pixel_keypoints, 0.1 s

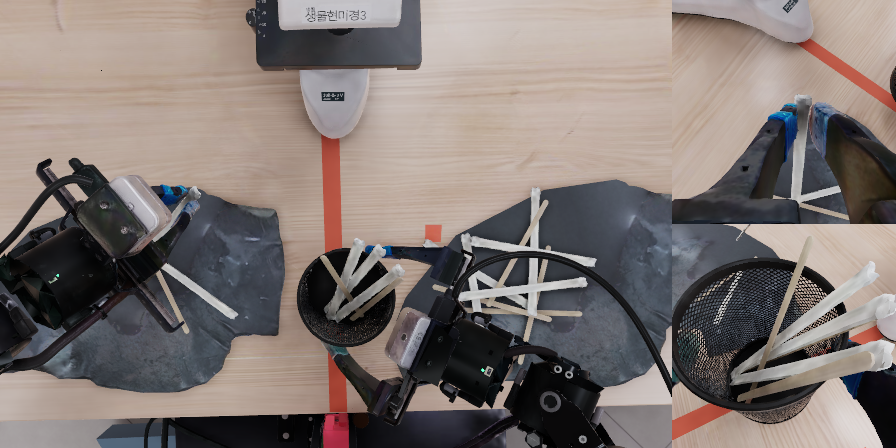R 15 70 577, -83 -37 41, 41 -91 1, 87. L -132 -20 533, 55 -48 68, 64 77 3, 8. Camera 706, 0 -1 -100

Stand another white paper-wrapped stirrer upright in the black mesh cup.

R632697500502657500530563500 L201568399342453403322419400
